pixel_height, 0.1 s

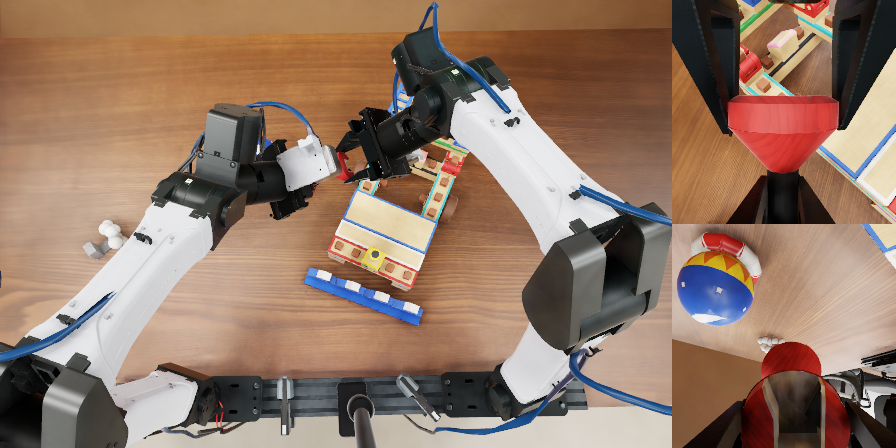R 15 590 283, -72 68 -11, 33 20 -92, 48. L -22 605 273, 67 64 37, 33 19 -92, 13. Camera 780, 0 95 30, 100 0 0

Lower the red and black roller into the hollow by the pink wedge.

R344165191500500500512 L320176175500500500487
